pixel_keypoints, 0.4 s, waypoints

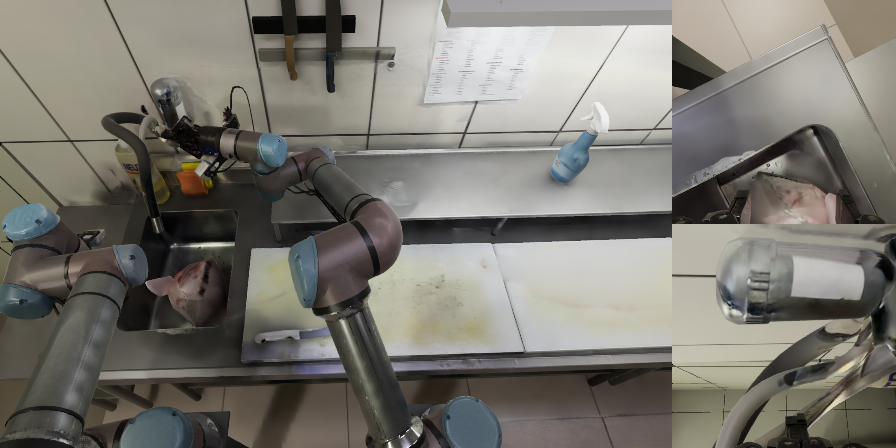R -437 -231 1007, -96 -18 23, 8 59 81, 0. L -538 168 936, 1 56 83, -90 -36 25, 60. Camera 1242, 0 -57 -82

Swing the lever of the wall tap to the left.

R363378504321367507324372501 L252570500263591504295618496
